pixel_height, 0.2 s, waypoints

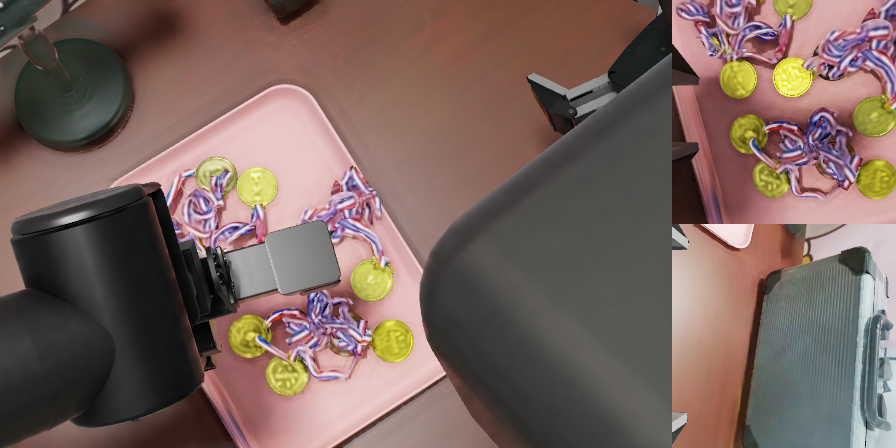R 182 798 298, -60 58 56, 69 1 73, 107. L -120 887 77, 1 100 0, 28 -1 -96, 44. Camera 946, 0 98 18, 100 0 0

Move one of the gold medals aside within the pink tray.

L226297059500505500499
